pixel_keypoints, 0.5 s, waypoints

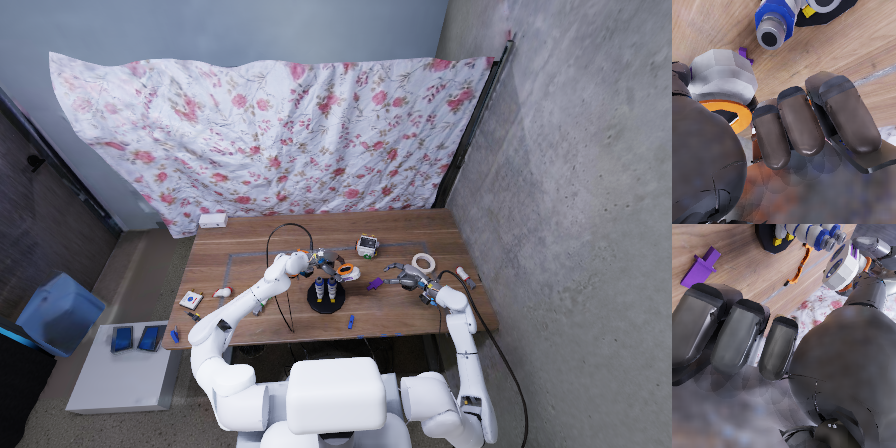R 207 218 1187, -93 24 27, -18 37 -91, 71, tips -54 -115 238, -55 -199 244, -20 -140 138, -1 -142 133, 16 -149 128. L 23 220 1236, 34 83 44, 11 -50 86, 53, tips -91 132 214, -92 201 219, -43 152 124, -25 150 119, -8 162 111. Camera 1284, 1 -65 -76

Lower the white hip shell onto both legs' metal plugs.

R575555496547563499549584490t500500500i500501500 L485546468489569477488578510t500500500m500500500
